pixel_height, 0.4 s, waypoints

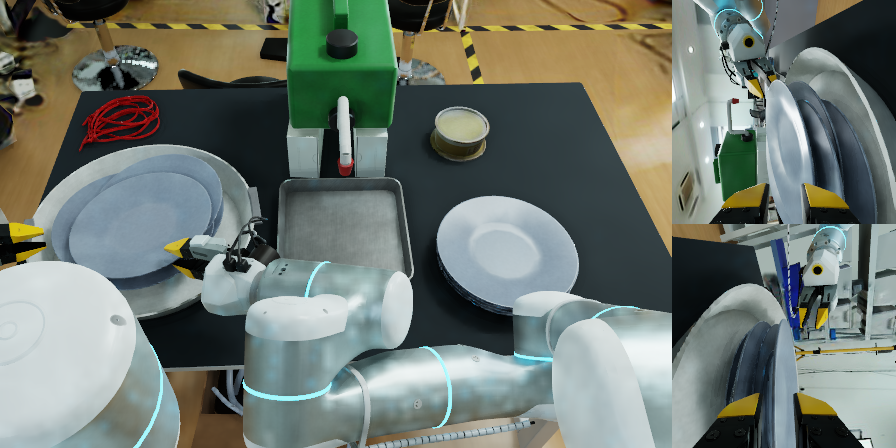R -249 741 533, -89 31 33, -25 -94 22, 24. L -473 729 556, 88 23 41, -21 97 -9, 24. Camera 845, 1 78 63, 100 -1 0

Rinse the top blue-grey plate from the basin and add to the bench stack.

R171256101500500500499 L037239115500500500501
